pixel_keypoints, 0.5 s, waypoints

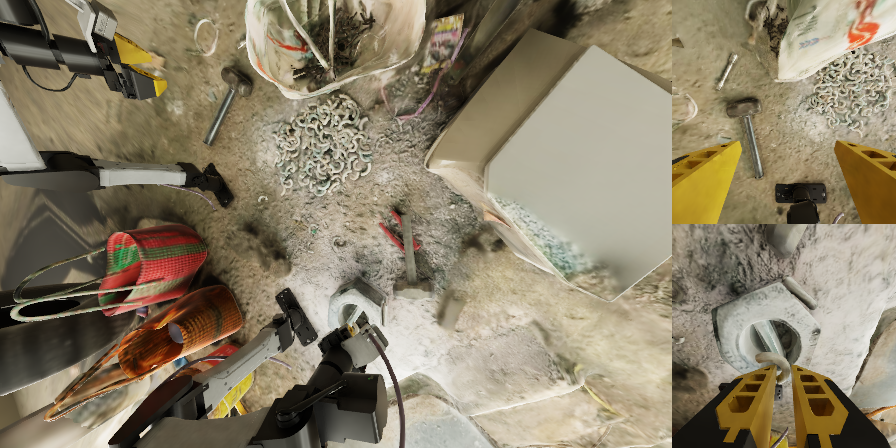R 39 270 464, 37 -2 93, 59 78 -22, 14. L -435 -366 455, 67 -32 67, 58 79 -20, 94. Camera 573, -37 1 -93

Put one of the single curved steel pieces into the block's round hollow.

R498719514513659510519674514 L237249499
